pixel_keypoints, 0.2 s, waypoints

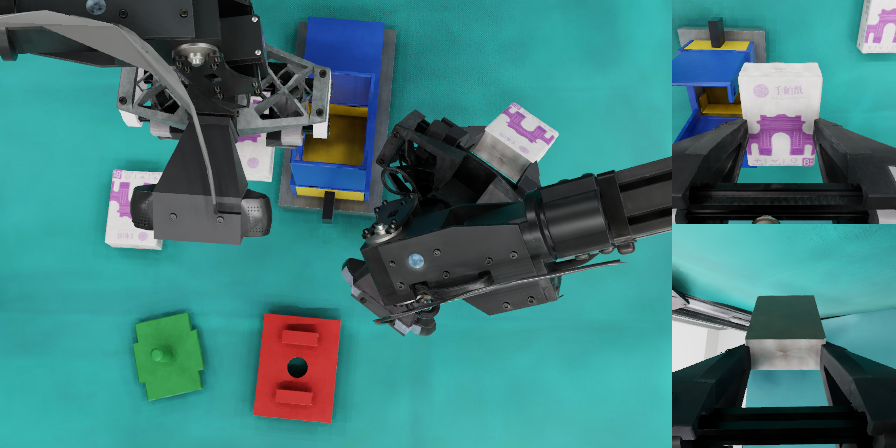R 147 -62 693, 51 -42 75, -78 -59 20, 43. L -78 -80 659, 1 19 98, -100 -7 2, 43. Camera 800, -1 -19 -98

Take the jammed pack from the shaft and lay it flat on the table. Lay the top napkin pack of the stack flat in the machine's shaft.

R606535611682443584638399575 L476221470451310476513318476
